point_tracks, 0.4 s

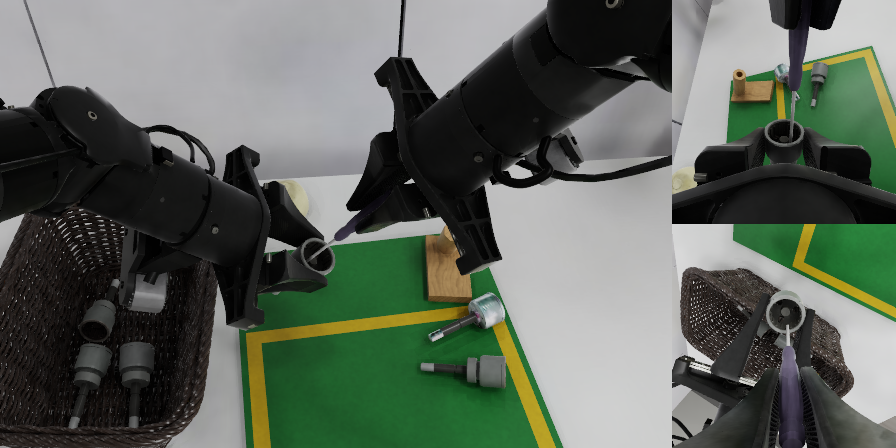R 26 -10 482, -53 42 74, 35 90 -26, 10. L -25 30 564, 65 32 69, 8 88 -48, 32. Camera 583, 0 -71 -71
0: (491.9, 120.4, 0.394)
1: (365.0, 191.3, 0.486)
2: (380.7, 229.8, 0.478)
10: (190.8, 212.0, 0.481)
11: (307.8, 289.5, 0.552)
12: (304.2, 232.3, 0.577)

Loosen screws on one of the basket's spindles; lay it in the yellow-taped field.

0: (493.9, 122.9, 0.394)
1: (369.7, 200.3, 0.485)
2: (380.1, 225.7, 0.480)
10: (188.4, 211.5, 0.481)
11: (304.6, 270.9, 0.559)
12: (303.1, 249.1, 0.569)
